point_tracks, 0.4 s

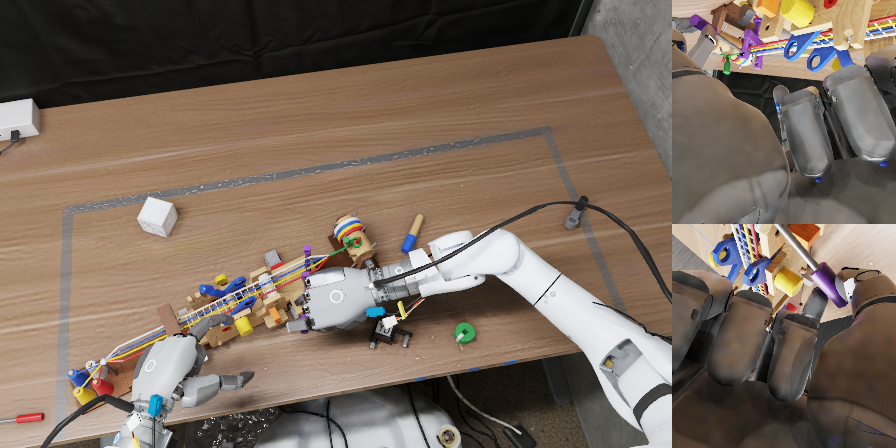R -53 173 1073, -44 28 85, 89 22 39, 11, tips -57 -154 228, -55 -171 229, -30 -145 134, -9 -147 131, 10 -153 122. L -161 203 1000, 59 7 80, -40 -84 37, 78, tips -72 124 225, -72 218 225, -30 153 127, -9 155 123, 10 160 115. Camera 1131, 0 -47 -88
0: (335.7, 314.8, 0.971)
1: (296.3, 324.6, 1.067)
2: (312.7, 327.4, 1.079)
3: (-0.057, -0.154, 0.228)
4: (-0.055, -0.171, 0.229)
5: (-0.030, -0.145, 0.134)
6: (-0.009, -0.147, 0.131)
7: (0.010, -0.153, 0.122)
10: (173.8, 360.0, 0.904)
11: (224.0, 324.4, 1.018)
12: (244.9, 381.3, 0.982)
13: (-0.072, 0.124, 0.225)
14: (-0.072, 0.218, 0.225)
15: (-0.030, 0.153, 0.127)
16: (-0.009, 0.155, 0.123)
17: (0.010, 0.160, 0.115)

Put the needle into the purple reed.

0: (336.0, 307.1, 0.975)
1: (299.5, 317.8, 1.074)
2: (310.2, 319.7, 1.082)
3: (-0.057, -0.153, 0.229)
6: (-0.009, -0.147, 0.130)
10: (173.6, 360.0, 0.904)
11: (223.7, 323.8, 1.019)
12: (245.0, 381.8, 0.982)
